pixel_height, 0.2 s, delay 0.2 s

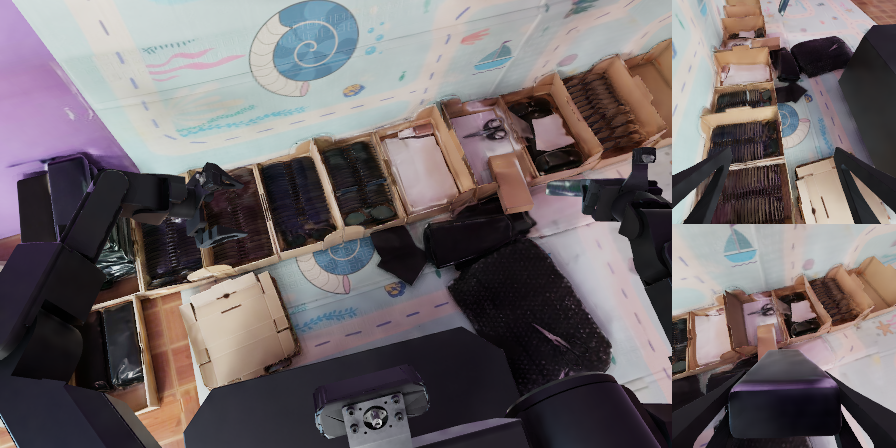R 506 828 402, 1 66 76, 100 0 -1, 70. L -182 840 356, 81 57 12, 14 0 -99, 96. Camera 1182, 0 93 36, 100 0 0

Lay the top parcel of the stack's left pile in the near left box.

R539177307514475510460 L239209343500500500499
